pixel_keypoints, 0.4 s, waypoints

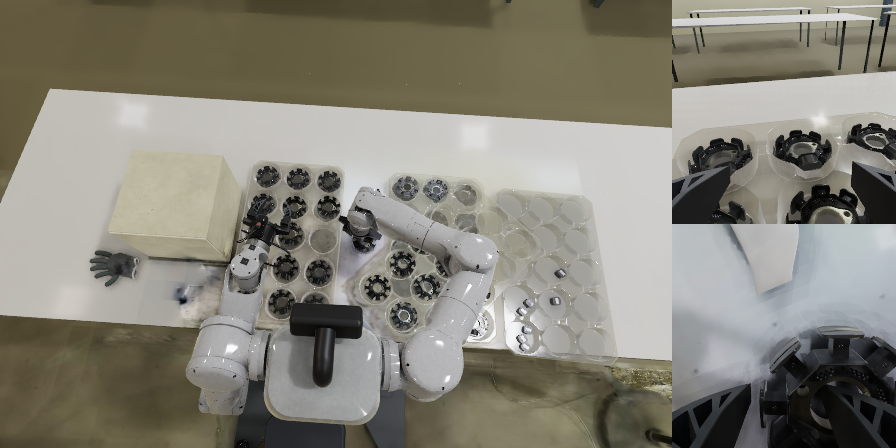R 73 48 1239, -2 35 94, 89 43 -14, 42. L -196 -61 1168, 22 -77 60, 97 23 -6, 80. Camera 1201, 2 -35 -94

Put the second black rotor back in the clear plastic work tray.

R524504504517518502525525506 L428515500
